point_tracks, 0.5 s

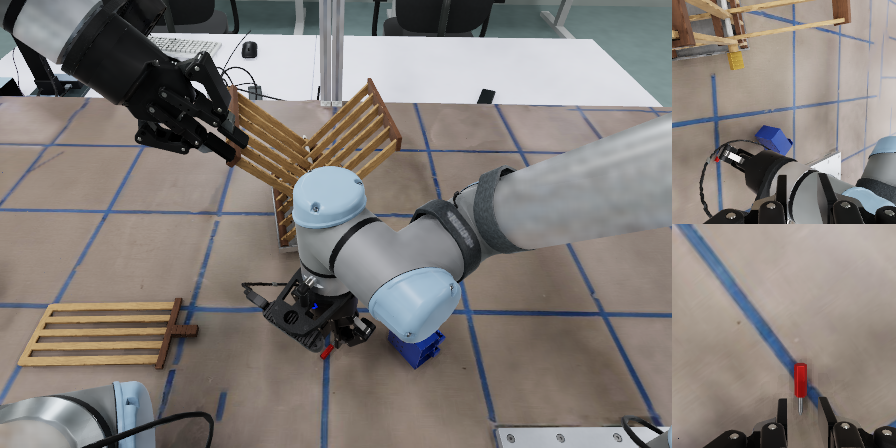R -5 177 659, 1 67 74, -81 -43 40, 25. L -123 -94 490, 70 50 52, 72 -48 -50, 24. Camera 630, 1 -70 -72
0: (331.4, 294.8, 0.570)
1: (344.3, 343.6, 0.651)
2: (321.5, 328.4, 0.668)
10: (135.0, 74.3, 0.428)
11: (242.8, 132.7, 0.479)
12: (220.9, 154.4, 0.501)

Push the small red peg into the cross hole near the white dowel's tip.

0: (331.7, 301.2, 0.582)
1: (344.4, 348.2, 0.663)
2: (322.1, 333.3, 0.680)
10: (135.0, 74.2, 0.428)
11: (242.9, 132.7, 0.479)
12: (220.8, 154.4, 0.501)
